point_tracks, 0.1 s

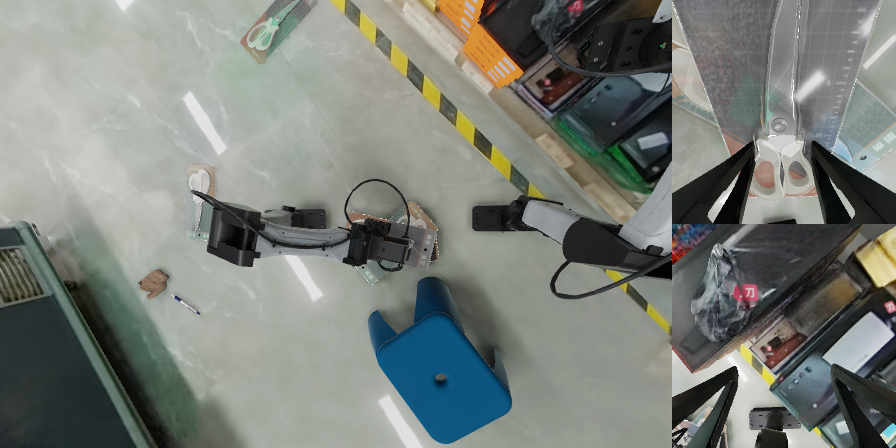R 454 -281 448, 18 -48 86, 98 0 -21, 98. L 124 42 813, 34 -1 94, -22 97 9, 60. Camera 853, -21 4 -98
0: (686.6, 42.9, 0.345)
1: (577.1, 53.1, 0.461)
2: (664.9, 43.6, 0.436)
10: (369.4, 241.3, 0.700)
11: (375.5, 251.6, 0.816)
12: (382.0, 225.1, 0.809)

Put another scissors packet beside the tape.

0: (686.6, 42.9, 0.345)
1: (577.1, 53.1, 0.461)
2: (664.8, 43.7, 0.436)
10: (368.4, 241.9, 0.681)
11: (376.2, 245.7, 0.796)
12: (379.4, 232.5, 0.793)
